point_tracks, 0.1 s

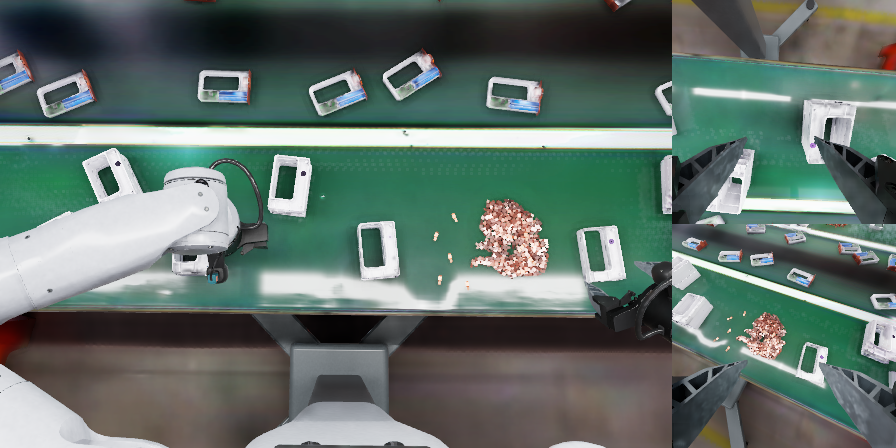R 414 77 819, -20 -35 92, 93 -35 7, 82. L -175 28 916, 0 18 98, -100 6 -1, 81. Camera 1000, 0 -18 -98
0: (677.0, 316.8, 0.709)
1: (584.1, 288.4, 0.816)
2: (645.9, 263.9, 0.823)
10: (215.2, 228.4, 0.798)
11: (200.3, 242.9, 0.915)
12: (261.1, 239.3, 0.916)

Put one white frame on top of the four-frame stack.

10: (264.0, 229.8, 0.797)
11: (242.3, 243.9, 0.914)
12: (304.2, 240.7, 0.915)
